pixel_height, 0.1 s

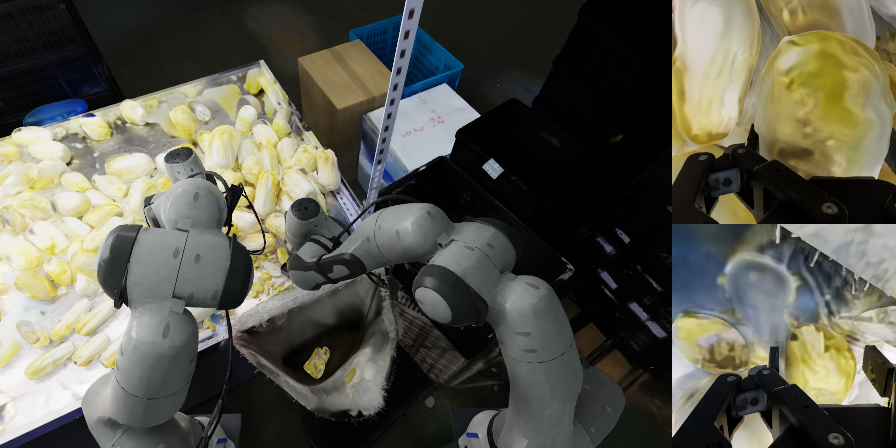R -120 1106 575, -15 99 8, -51 0 -86, 66. L -366 1047 653, 1 100 0, -25 0 -97, 88. Camera 1121, 0 84 55, 100 0 0

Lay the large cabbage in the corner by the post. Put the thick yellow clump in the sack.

R296264016500500500501 L216232072500500500501
